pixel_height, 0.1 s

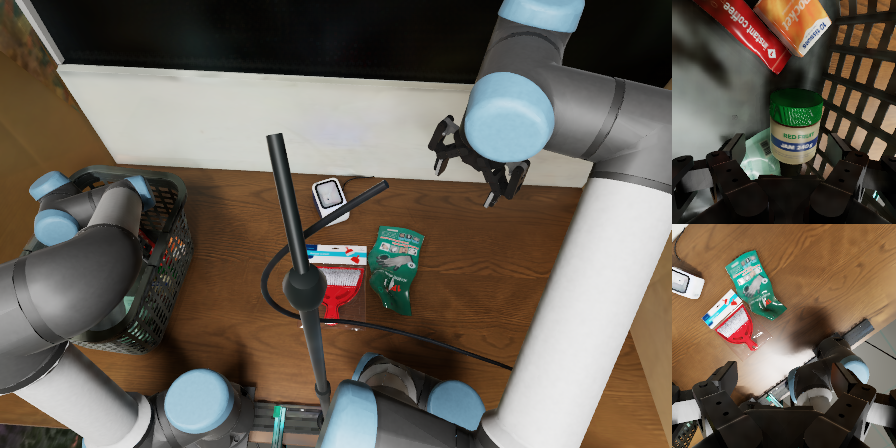R 210 505 412, 0 100 0, 72 0 -69, 85. L -502 954 500, 38 90 -21, 92 -38 6, 75. Camera 1081, 1 83 55, 100 -1 0

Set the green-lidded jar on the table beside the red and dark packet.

R464186576 L145273108507498492501
